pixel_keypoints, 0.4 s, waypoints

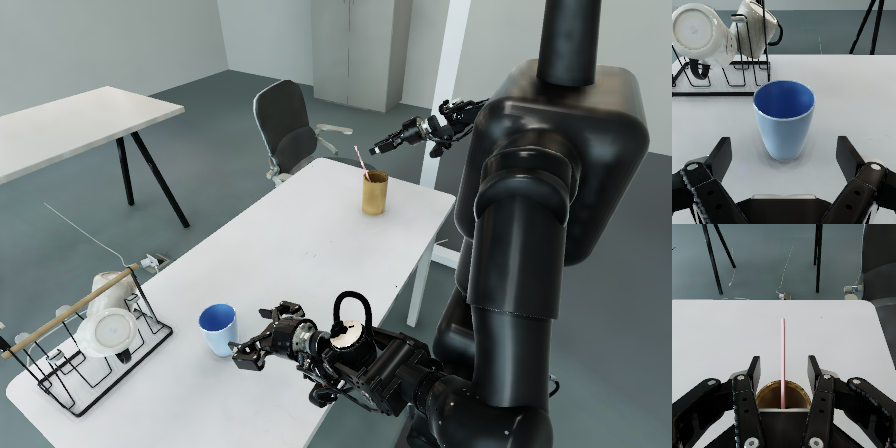R 125 -237 1146, -77 25 58, 42 -48 77, 49. L -181 210 728, -79 5 62, 50 -52 69, 88. Camera 736, 0 -79 -61

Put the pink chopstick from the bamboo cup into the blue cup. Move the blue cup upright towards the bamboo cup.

R572371508535397511542389504 L452674514429633512393691514
